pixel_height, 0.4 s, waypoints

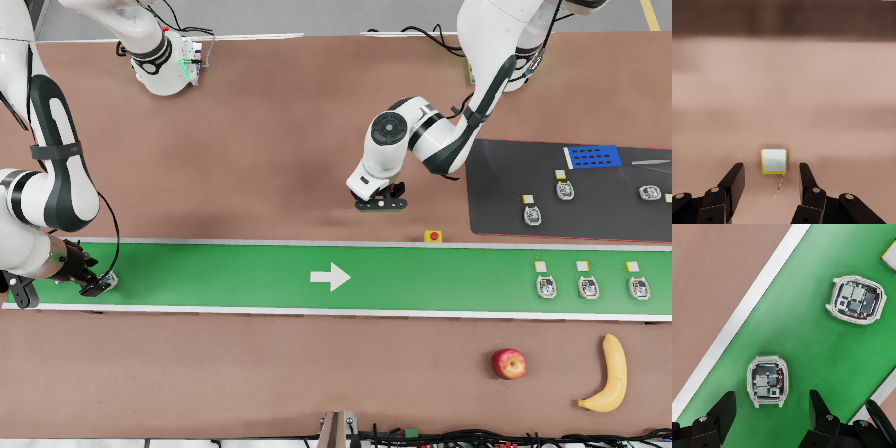R -578 930 204, 1 100 2, -59 -1 81, 66. L 91 1016 426, 1 100 0, -100 1 -1, 49. Camera 1055, -1 94 33, 100 2 0

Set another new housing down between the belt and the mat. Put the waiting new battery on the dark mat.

R104280100498500501501 L375204018500501500499
